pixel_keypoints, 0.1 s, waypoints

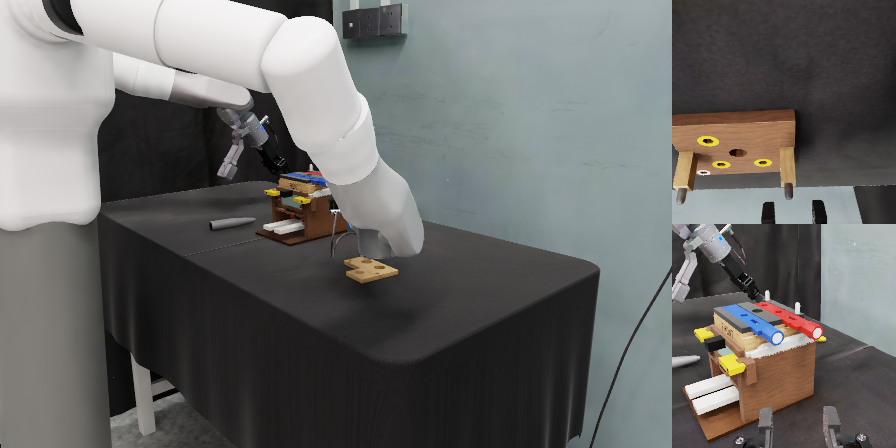R 21 -50 1080, -16 -24 96, 99 -6 15, 35. L -150 -134 1590, 43 67 61, -69 -19 70, 26. Camera 360, -1 -97 -26

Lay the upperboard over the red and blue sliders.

R524481500497463499525461500 L430394507445438508457443504
